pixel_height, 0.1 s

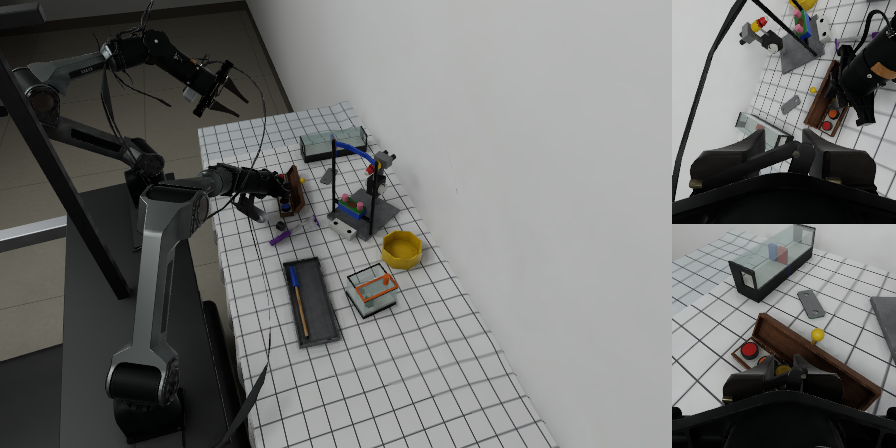R -137 795 912, 48 61 63, 79 1 -61, 21. L -229 591 958, 75 66 1, -56 64 -53, 32. Camera 836, 0 72 69, 100 0 0

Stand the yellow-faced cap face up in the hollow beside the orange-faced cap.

R283182053501500499479 L239106246500500500501
